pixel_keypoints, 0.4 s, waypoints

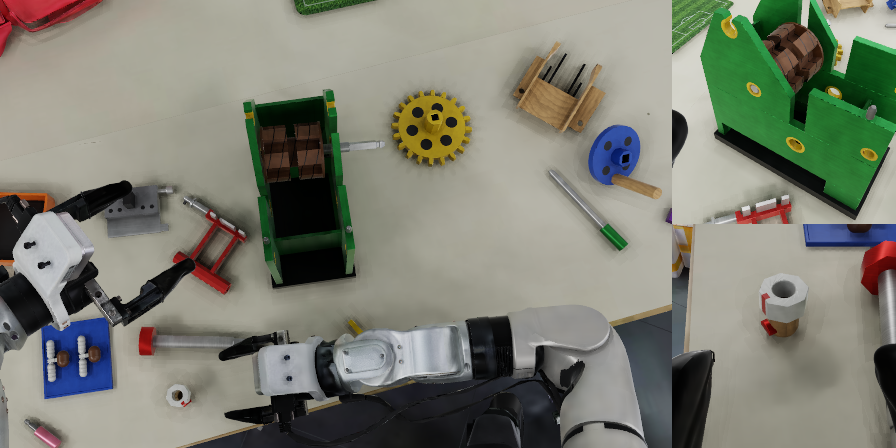R -112 175 766, -93 22 29, -14 -96 25, 57. L -167 5 626, 72 -51 47, 64 74 -19, 81. Camera 835, 0 -25 -97

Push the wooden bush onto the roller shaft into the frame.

R459723512364804512356699512 L188621499349574498279443499
